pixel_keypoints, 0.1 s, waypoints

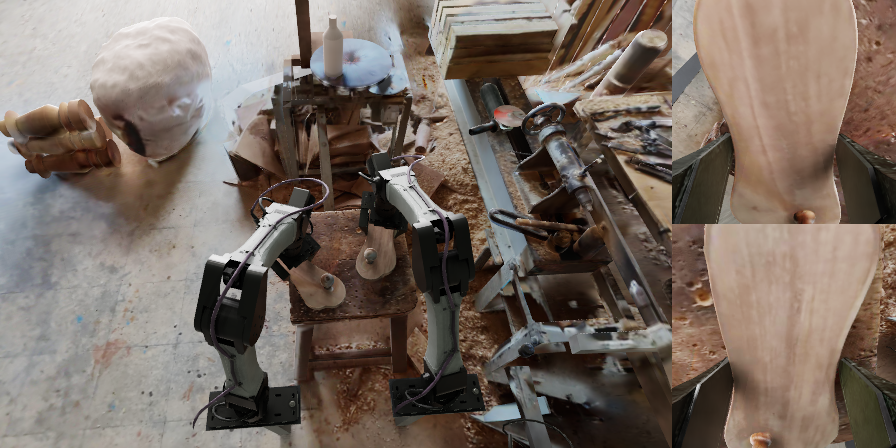R 127 21 1053, 3 34 94, 99 11 -8, 75. L -104 113 987, -17 39 91, 70 -60 39, 74. Camera 952, 0 -54 -84

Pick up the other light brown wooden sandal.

R554476483543495487562506481 L465542501468554493454573508
